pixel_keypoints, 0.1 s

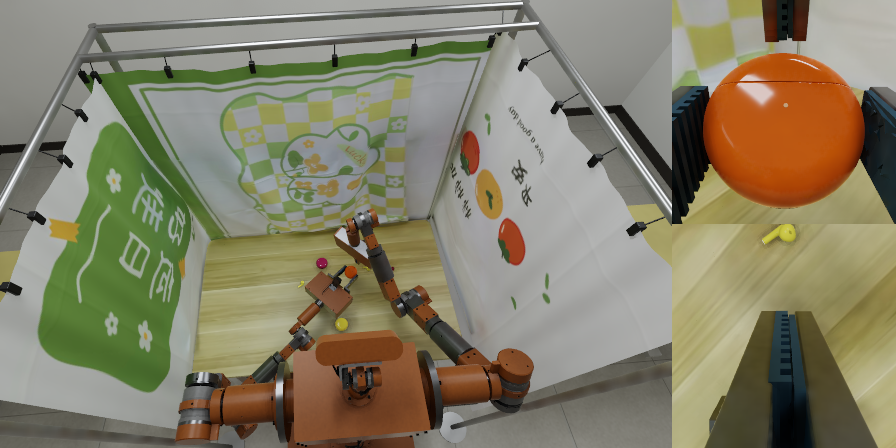R 86 137 1363, 14 46 88, 76 52 -39, 0. L 51 189 1371, 67 -60 44, 74 55 -39, 48. Camera 1395, -2 -54 -84

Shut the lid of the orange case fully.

R527530493525547494531551494 L492606501515576510510571498
